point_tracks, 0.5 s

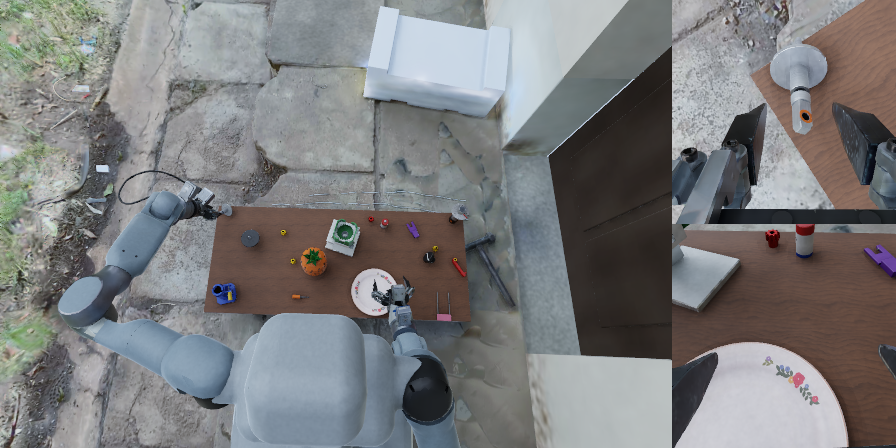R 188 192 1303, -9 -59 80, 99 -11 3, 101. L -454 -49 1378, 19 0 98, 83 53 -16, 43. Camera 1529, 0 -31 -95
0: (396.2, 303.7, 1.207)
1: (372.0, 279.8, 1.302)
2: (405.7, 276.0, 1.305)
10: (197.8, 209.5, 1.261)
11: (222.2, 215.3, 1.373)
12: (209.1, 206.5, 1.384)

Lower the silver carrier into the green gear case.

10: (203.6, 210.8, 1.293)
11: (226.1, 216.4, 1.407)
12: (213.8, 207.6, 1.415)
